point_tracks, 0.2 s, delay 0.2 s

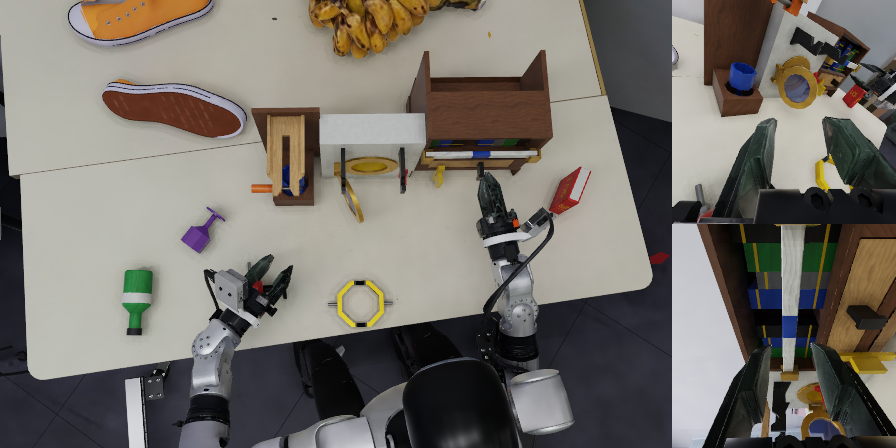R 254 -72 985, -19 -96 19, 1 19 98, 35. L -95 67 982, 58 -76 31, 77 39 -50, 41. Camera 1106, 0 -20 -98
0: (503.5, 250.4, 0.962)
1: (490.1, 177.2, 0.958)
2: (482.2, 185.8, 1.012)
10: (235.1, 321.3, 0.944)
11: (293.2, 271.5, 0.967)
12: (267.1, 256.4, 0.997)

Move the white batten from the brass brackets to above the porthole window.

0: (501.1, 234.8, 0.967)
1: (488.1, 161.7, 0.962)
2: (479.9, 171.1, 1.016)
10: (235.2, 321.3, 0.945)
11: (293.5, 271.7, 0.966)
12: (267.0, 256.4, 0.997)
